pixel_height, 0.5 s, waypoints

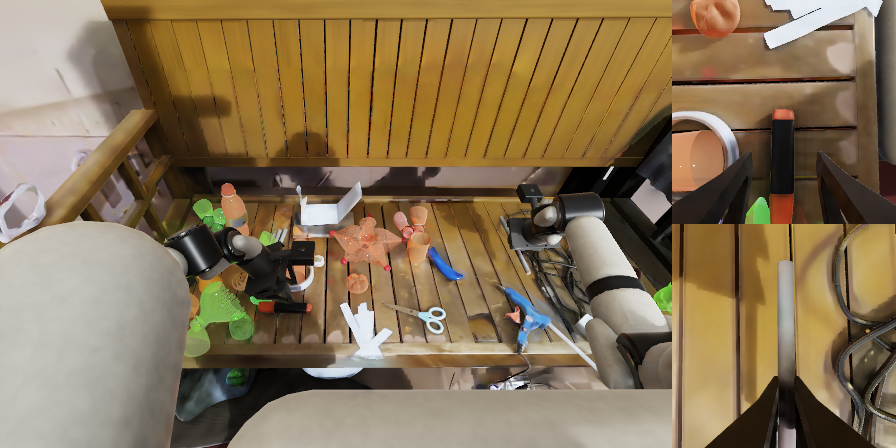R 424 602 528, 0 86 51, 100 0 0, 9. L -95 575 371, 46 89 -1, -3 0 -100, 41. Base. Camera 657, 0 72 70, 100 0 0

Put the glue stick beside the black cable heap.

R512240055501499500492 L287291079501501503501
